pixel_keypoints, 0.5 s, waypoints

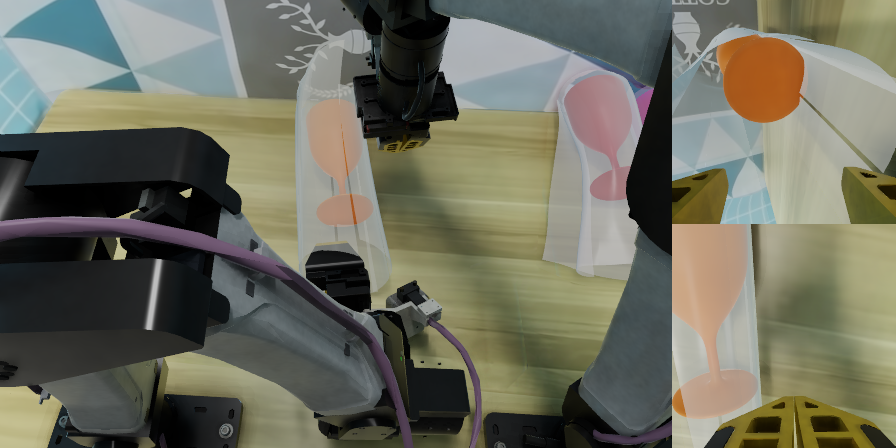R 74 -98 572, 3 42 91, 99 -11 1, 0. L -3 56 554, -8 -62 78, 6 78 62, 59. Camera 551, -3 -55 -83

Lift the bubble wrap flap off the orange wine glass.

L477695497500601495469530500
